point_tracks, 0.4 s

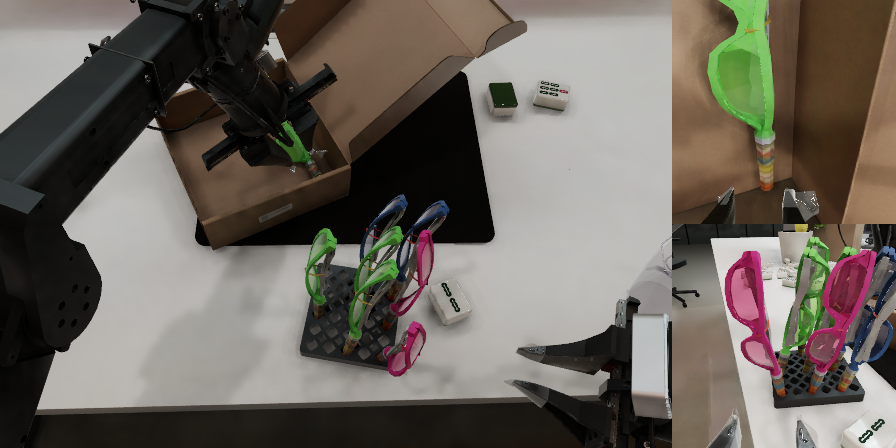R 171 129 503, -95 -21 24, 31 -83 47, 28. L -45 -84 682, 38 39 84, 83 -55 -12, 22. Camera 603, 0 -51 -86
0: (676.1, 408.8, 0.474)
1: (524.5, 395.5, 0.492)
2: (532.5, 344.2, 0.514)
10: (248.1, 96.3, 0.582)
11: (313.2, 144.6, 0.680)
12: (284.9, 164.1, 0.685)

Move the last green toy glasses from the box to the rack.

0: (676.1, 409.0, 0.474)
1: (524.5, 395.4, 0.492)
2: (532.4, 344.3, 0.514)
10: (255.3, 103.8, 0.593)
11: (318.4, 150.7, 0.690)
12: (290.6, 169.7, 0.695)
